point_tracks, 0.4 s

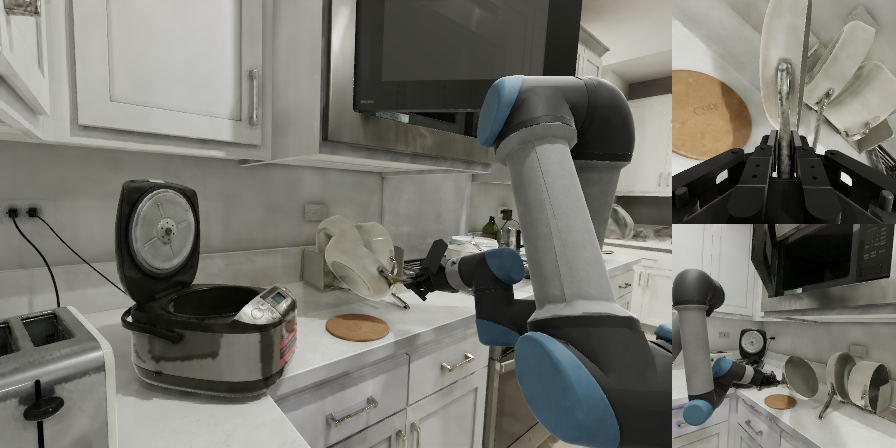R 208 160 899, -49 27 83, 52 -68 52, 12. Camera 393, 3 -100 -9
0: (444.8, 276.0, 0.799)
1: (409.3, 286.5, 0.890)
2: (413.8, 277.6, 0.907)

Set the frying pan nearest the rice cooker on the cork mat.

0: (450.1, 301.4, 0.727)
1: (416.1, 302.3, 0.833)
2: (416.9, 294.2, 0.838)
